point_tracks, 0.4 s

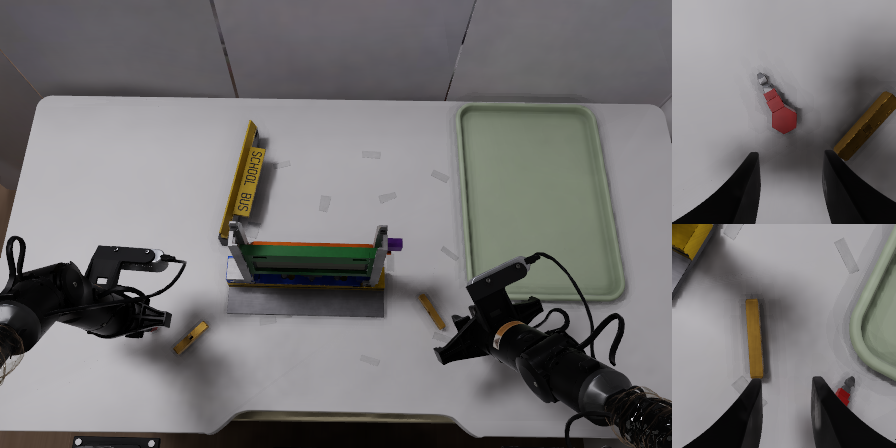R 197 139 866, -23 -10 97, 89 -42 16, 24. L -302 149 863, 12 33 94, 99 6 -15, 32. Camera 929, 1 -37 -93
0: (507.2, 339.4, 0.750)
1: (453.7, 322.6, 0.862)
2: (478.7, 309.5, 0.870)
10: (94.3, 307.8, 0.750)
11: (151.8, 324.3, 0.859)
12: (119.4, 321.5, 0.867)

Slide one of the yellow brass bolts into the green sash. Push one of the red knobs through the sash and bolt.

0: (501.7, 345.1, 0.760)
1: (446.5, 330.9, 0.871)
2: (470.6, 316.1, 0.880)
10: (95.7, 307.9, 0.755)
11: (151.4, 325.1, 0.864)
12: (119.6, 321.1, 0.871)
